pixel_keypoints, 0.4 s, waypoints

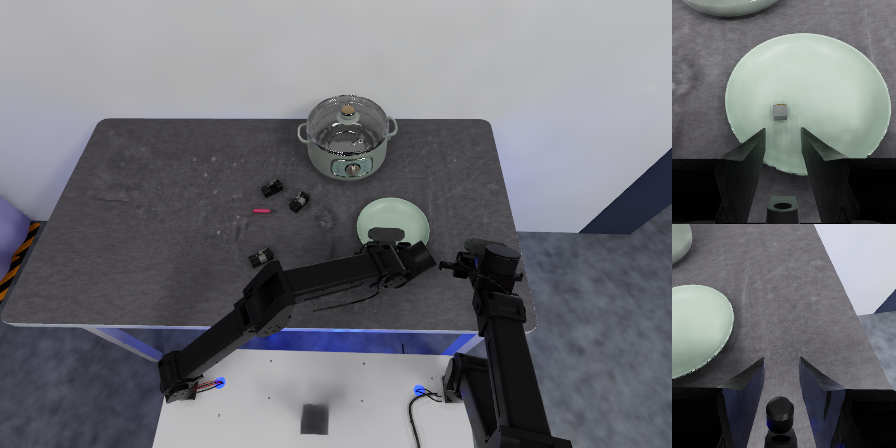R 323 80 886, 15 -31 94, 98 17 -11, 31. L 129 57 984, 1 -29 96, 100 2 -1, 33. Camera 926, -1 -52 -86

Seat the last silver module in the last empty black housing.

R648585500624548501649553500 L557559506558531504541531503
